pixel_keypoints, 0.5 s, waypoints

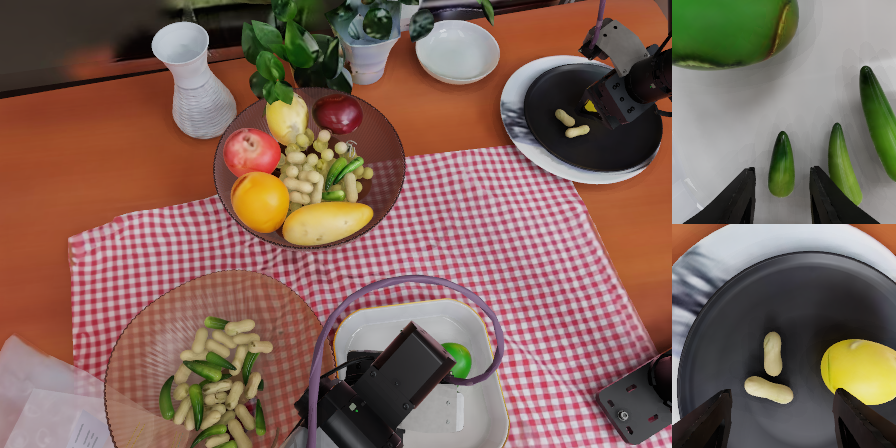R 393 -188 765, -21 1 98, 79 -59 17, 53. L 58 205 645, 18 13 97, -5 99 -12, 28. Camera 698, 0 -42 -91

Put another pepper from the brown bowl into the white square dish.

R824279500742333500774296500 L535766387558749410558681401
